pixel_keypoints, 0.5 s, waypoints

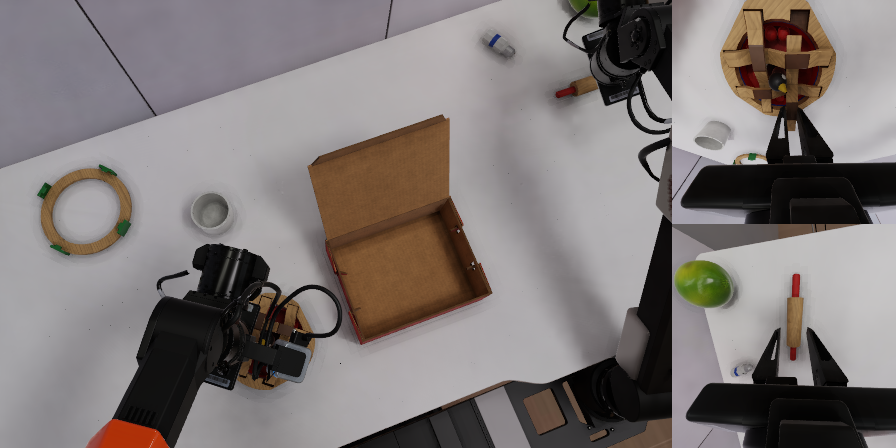R 414 -232 879, 28 -9 96, 32 95 -1, 34. L -134 161 763, -2 23 97, -29 93 -23, 13. Camera 843, 0 -26 -97

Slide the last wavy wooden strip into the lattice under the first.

R779255500758251500771303500 L369666519399688515403668511
